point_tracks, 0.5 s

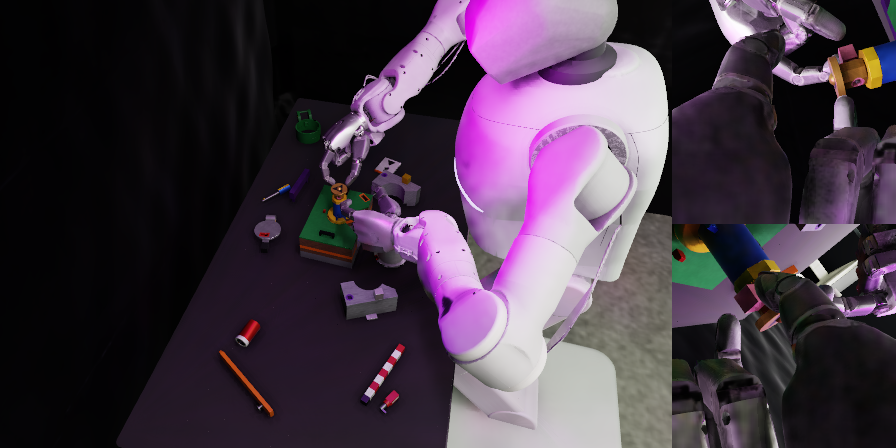R 10 -100 1259, -4 99 15, 100 4 -1, 24, tips -48 -77 199, -45 -108 198, -28 -77 98, -6 -78 91, 12 -85 82. L 62 -59 1188, -8 -54 84, -85 47 22, 53, tips -53 66 198, -52 129 199, -26 79 99, -6 81 93, 13 87 83. Camera 994, 0 -69 -72
0: (341.9, 130.8, 1.242)
1: (330.9, 181.7, 1.260)
2: (349.3, 182.3, 1.259)
3: (-0.048, -0.077, 0.199)
4: (-0.045, -0.108, 0.198)
5: (-0.028, -0.077, 0.098)
6: (-0.006, -0.078, 0.091)
7: (0.012, -0.085, 0.082)
10: (371.1, 226.5, 1.087)
11: (349.6, 205.5, 1.195)
12: (377.9, 189.7, 1.180)
13: (-0.053, 0.066, 0.198)
14: (-0.052, 0.129, 0.199)
15: (-0.026, 0.079, 0.099)
16: (-0.006, 0.081, 0.093)
17: (0.013, 0.087, 0.083)

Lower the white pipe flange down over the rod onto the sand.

0: (342.0, 129.4, 1.245)
1: (330.4, 180.1, 1.263)
2: (350.1, 180.8, 1.263)
4: (-0.045, -0.107, 0.198)
10: (371.0, 226.4, 1.087)
11: (349.1, 205.7, 1.196)
12: (378.2, 189.4, 1.179)
13: (-0.053, 0.067, 0.198)
14: (-0.051, 0.129, 0.199)
